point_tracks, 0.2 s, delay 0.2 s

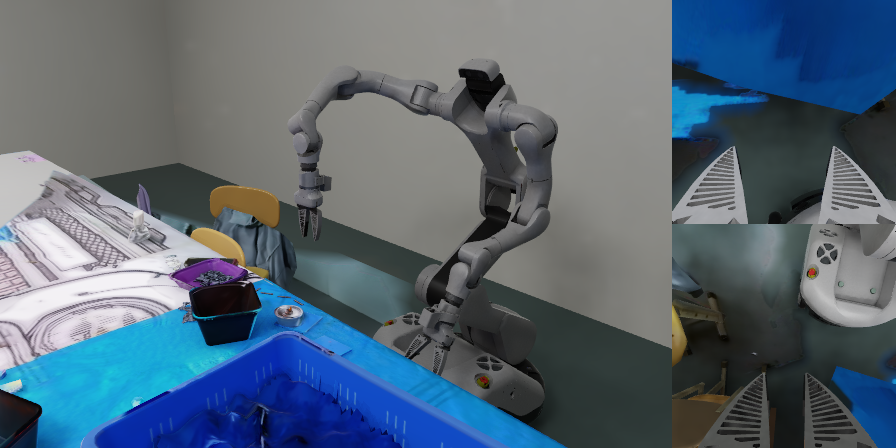R -90 38 2093, 0 94 34, 74 23 -63, 47. L 258 462 1841, -42 91 6, -58 -32 75, 119. Base. Camera 826, 0 -94 -34
0: (309.9, 202.4, 2.052)
1: (303.8, 232.4, 2.114)
2: (317.3, 236.9, 2.072)
10: (435.4, 337.8, 1.834)
11: (404.0, 361.4, 1.893)
12: (434.7, 383.8, 1.789)
base: (0.000, 0.000, 0.000)

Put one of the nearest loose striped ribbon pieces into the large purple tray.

0: (309.8, 202.4, 2.052)
1: (303.9, 232.4, 2.114)
2: (317.2, 236.9, 2.072)
10: (435.4, 337.7, 1.834)
11: (404.0, 361.3, 1.893)
12: (434.7, 383.8, 1.789)
base: (0.019, -0.006, 0.035)
